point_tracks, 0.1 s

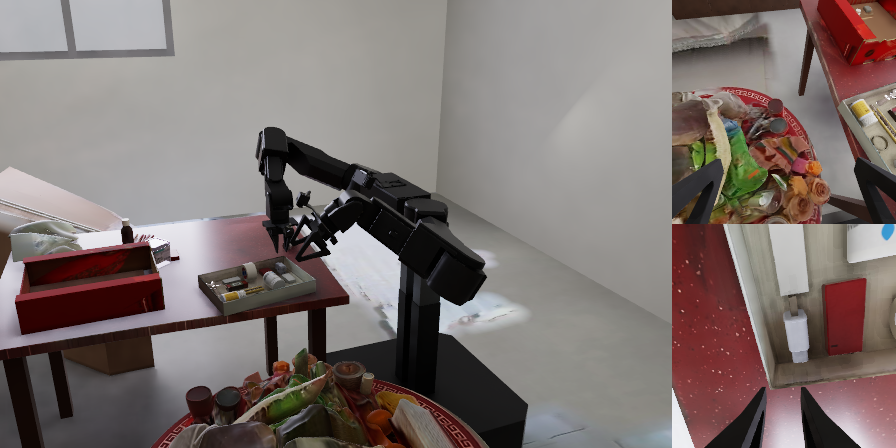R -174 79 1876, 0 94 34, -93 13 -34, 26. L -92 60 1428, -78 63 6, -20 -33 92, 99. Base. Camera 803, 0 -94 -34
0: (280.0, 212.9, 1.836)
1: (288.2, 247.8, 1.884)
2: (274.3, 249.8, 1.868)
10: (336.2, 217.7, 1.420)
11: (294.5, 240.0, 1.483)
12: (301.2, 258.5, 1.373)
base: (0.000, 0.000, 0.000)

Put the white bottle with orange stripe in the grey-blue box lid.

0: (280.9, 209.9, 1.863)
1: (290.6, 244.7, 1.909)
2: (273.1, 246.1, 1.897)
10: (336.2, 217.7, 1.421)
11: (294.5, 240.1, 1.483)
12: (301.2, 258.5, 1.373)
base: (0.000, 0.000, -0.001)
